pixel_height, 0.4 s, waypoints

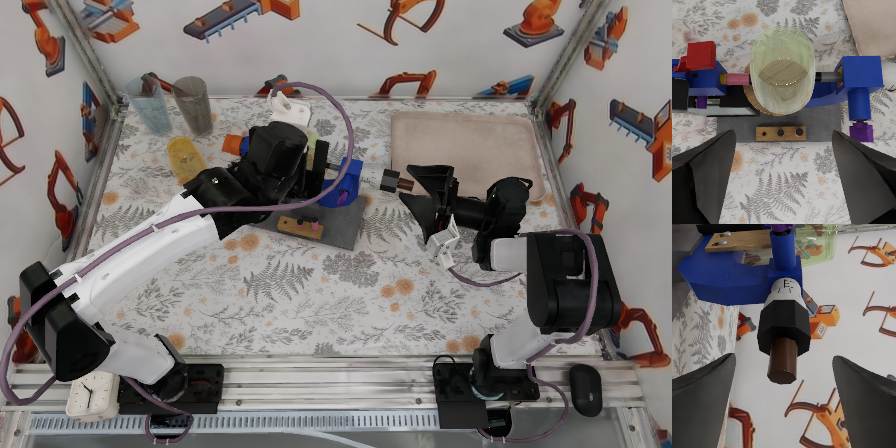R 159 755 513, -97 0 24, 2 -100 9, 79. L -59 678 495, 22 51 83, 97 -1 -25, 78. Camera 954, 2 87 49, 100 -2 0

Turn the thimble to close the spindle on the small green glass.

R409186198499502499501 L296169276500500500501
